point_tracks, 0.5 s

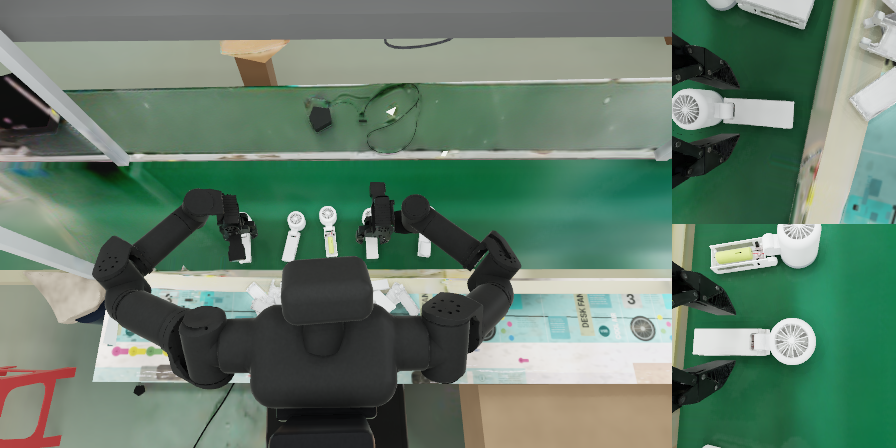R 123 54 1354, -6 34 94, 100 2 6, 61. L -315 43 1360, -7 31 95, -98 16 -12, 62. Camera 1323, -1 -33 -94
0: (378.4, 228.2, 1.241)
1: (360.6, 239.9, 1.351)
2: (384.6, 240.3, 1.356)
10: (236.6, 225.8, 1.247)
11: (230.3, 238.7, 1.356)
12: (254.7, 234.8, 1.365)

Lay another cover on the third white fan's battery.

0: (380.0, 232.7, 1.189)
1: (365.7, 249.4, 1.295)
2: (385.7, 246.5, 1.300)
10: (226.4, 219.9, 1.177)
11: (220.4, 233.8, 1.286)
12: (246.6, 229.7, 1.296)
